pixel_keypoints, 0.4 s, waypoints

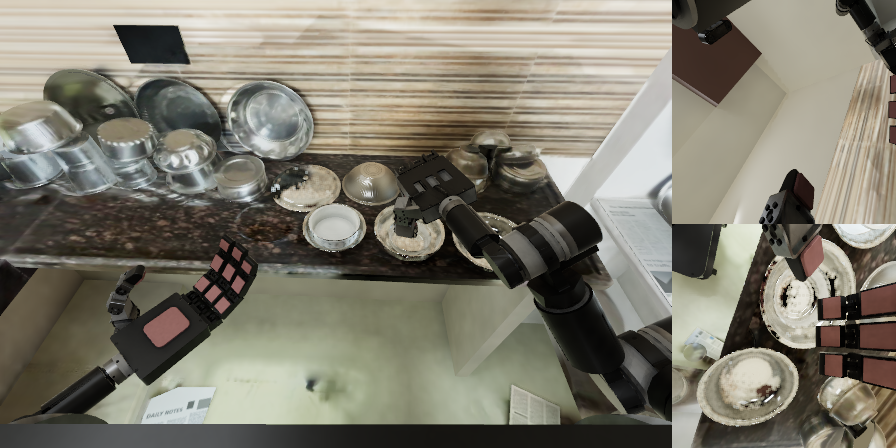R 188 -11 756, -65 24 73, 58 -46 67, 46, tips -25 92 160, -31 137 164, -36 159 142, -33 178 115. L -310 84 571, -22 -93 31, -97 24 4, 117, tips -32 -93 163, 55 -218 212, 50 -244 186, 47 -261 153. Base. Camera 685, -1 -66 -75

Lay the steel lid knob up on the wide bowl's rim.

R606452515557490510564470505t499500500m500500500r500500500 L331674500293582499362557500t500500499i501500500m500500500r500500500 B500500498
